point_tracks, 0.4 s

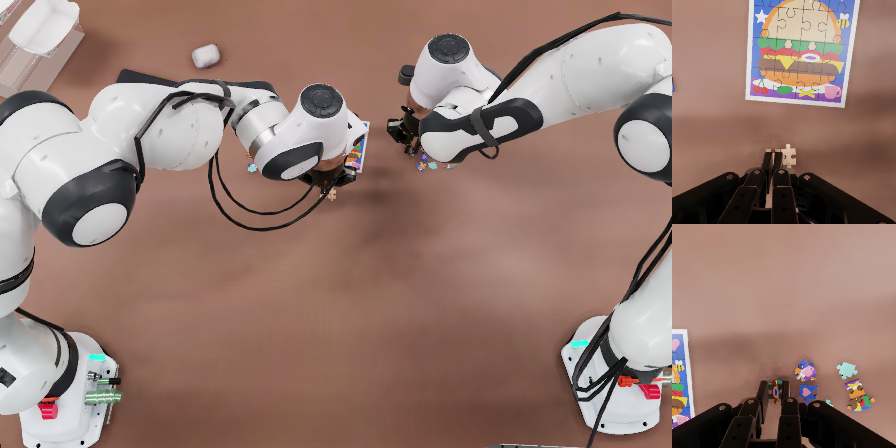R 165 -167 1420, -6 34 94, 99 13 2, 17. L -23 -77 1383, 0 34 94, 100 8 -3, 1. Camera 1302, 0 -34 -94
0: (422.1, 120.5, 1.308)
1: (403.3, 146.3, 1.420)
2: (420.2, 148.6, 1.421)
10: (324.0, 163.5, 1.270)
11: (330.1, 188.1, 1.383)
12: (320.0, 187.3, 1.383)

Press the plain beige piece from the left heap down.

0: (422.2, 120.6, 1.308)
1: (403.3, 146.4, 1.420)
2: (420.2, 148.7, 1.421)
10: (327.1, 159.3, 1.254)
11: (339.7, 185.3, 1.366)
12: (315.0, 183.1, 1.368)
